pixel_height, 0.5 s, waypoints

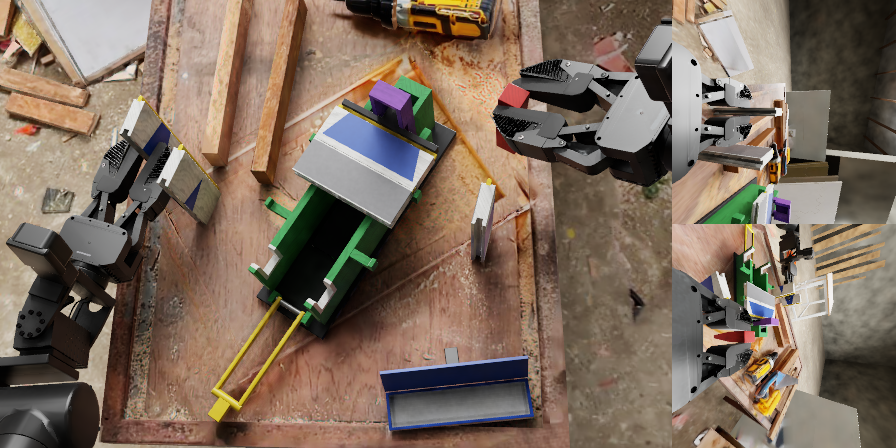R 64 686 362, -75 42 51, 56 0 83, 22. L -359 780 382, 31 13 94, 95 0 -31, 15. Camera 849, -16 93 33, 99 17 0

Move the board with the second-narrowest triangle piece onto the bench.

R514101163500500500484 L154148063500500500485
